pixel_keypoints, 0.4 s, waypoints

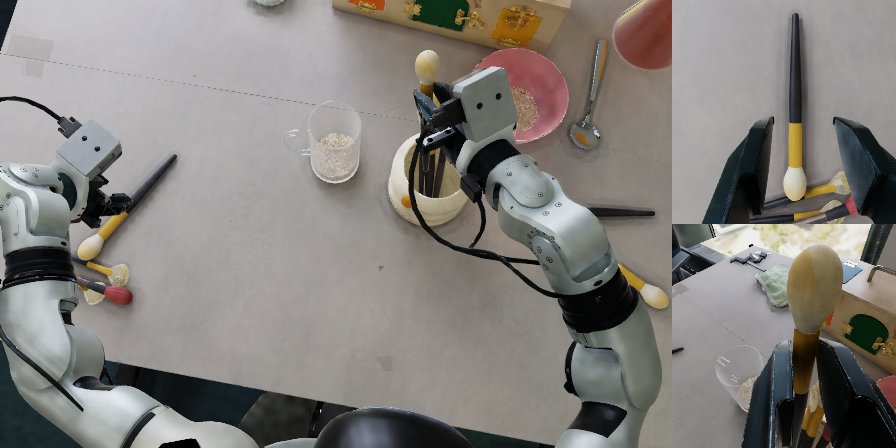R 95 -134 722, -48 -69 54, 87 -45 19, 13. L -278 -40 874, 29 -7 96, 78 60 -19, 39. Camera 908, 0 -25 -97

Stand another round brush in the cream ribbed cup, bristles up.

R656442540581337539597325535 L219474533298476527271443525
